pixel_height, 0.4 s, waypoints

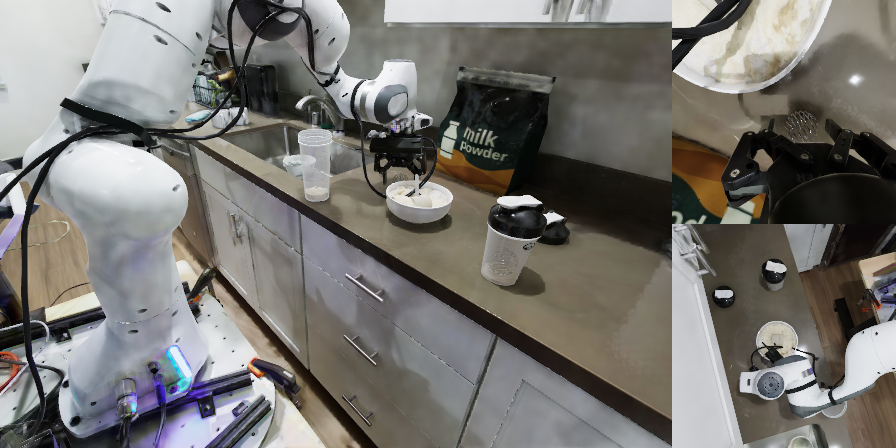R 195 414 928, 12 99 7, -93 8 36, 87. Camera 432, 0 51 86, 100 0 0

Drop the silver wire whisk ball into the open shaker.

R401185019501499501501
